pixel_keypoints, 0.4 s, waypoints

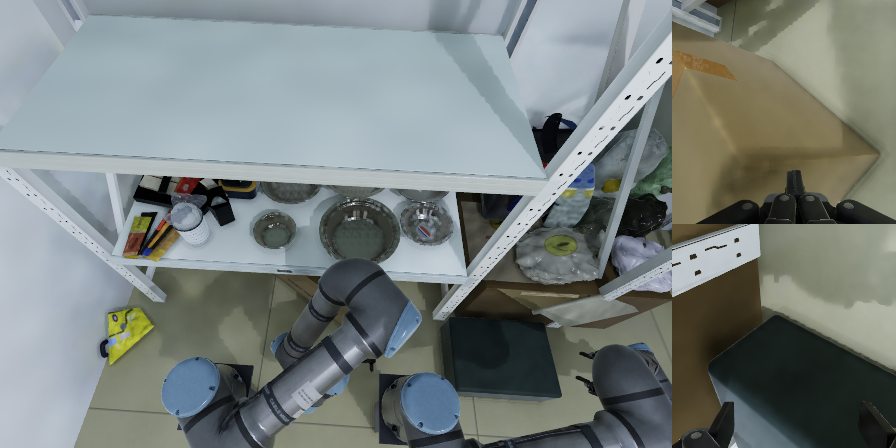R 848 493 1262, -55 -15 83, -6 99 13, 87. L 64 346 1234, 23 -20 95, 4 98 19, 1. Camera 1029, 2 -52 -85

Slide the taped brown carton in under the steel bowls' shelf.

R781735500743686500738733501 L506674506513647504512643505
